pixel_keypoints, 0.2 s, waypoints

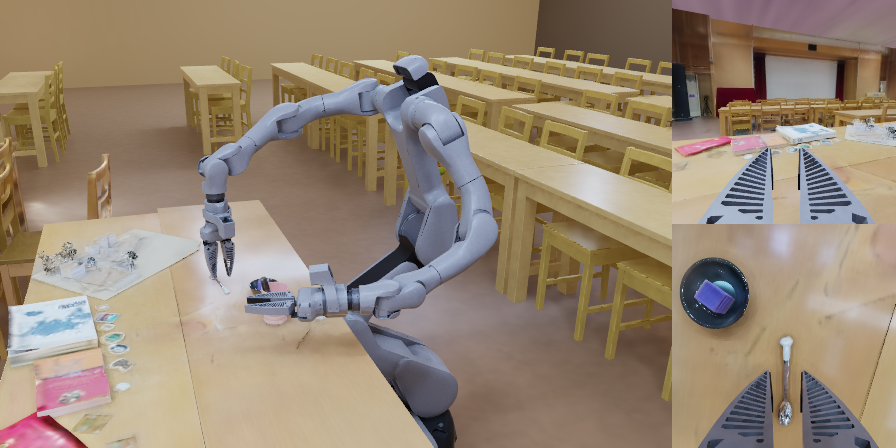R -359 154 1973, 1 94 34, -85 18 -49, 38. L -209 199 1567, -100 4 0, -1 -34 94, 35. Base. Camera 872, 0 -94 -34

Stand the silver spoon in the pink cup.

R384522500394573499379578501 L464616499418611502415628497 B500500500
